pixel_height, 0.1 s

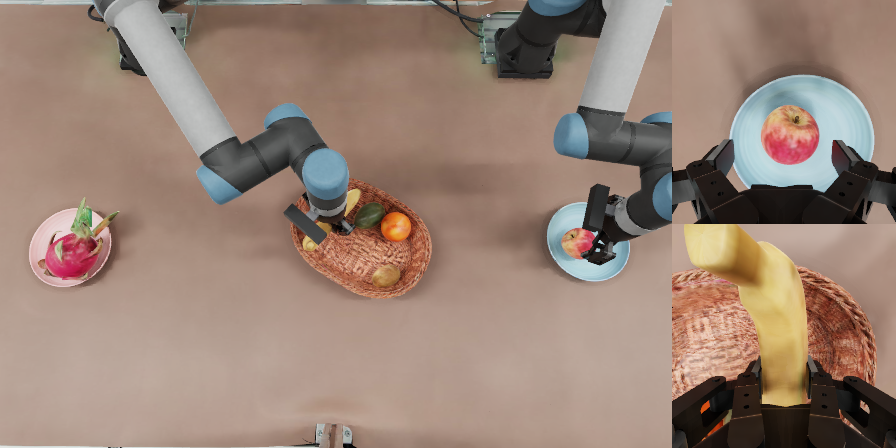R -23 969 294, 0 100 0, -75 0 67, 32. L 562 970 258, 0 100 1, 34 -1 94, 85. Camera 1084, -1 96 29, 100 1 0

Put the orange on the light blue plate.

R293223148502491504468 L562232155510485500499
